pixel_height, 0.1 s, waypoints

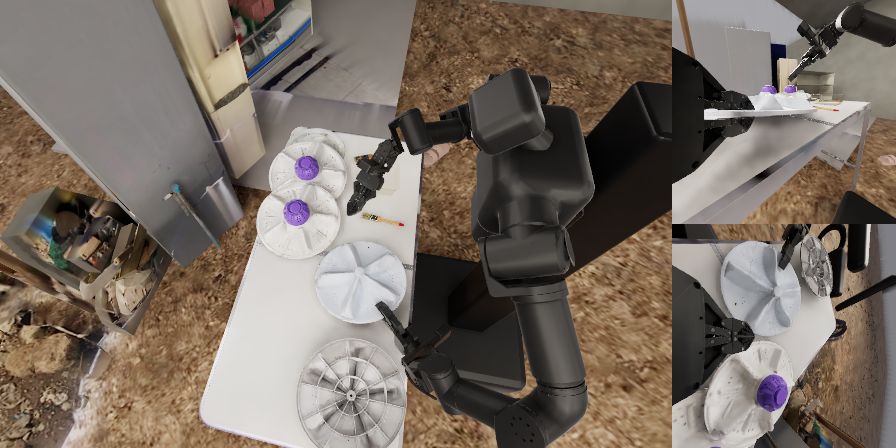R 48 984 633, -48 71 -52, -74 0 67, 0. L 145 1083 332, -50 23 84, 13 97 -19, 14. Camera 1127, 0 86 51, 100 0 0

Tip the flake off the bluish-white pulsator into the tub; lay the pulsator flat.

R356202151500500500500 L381306057506500505486
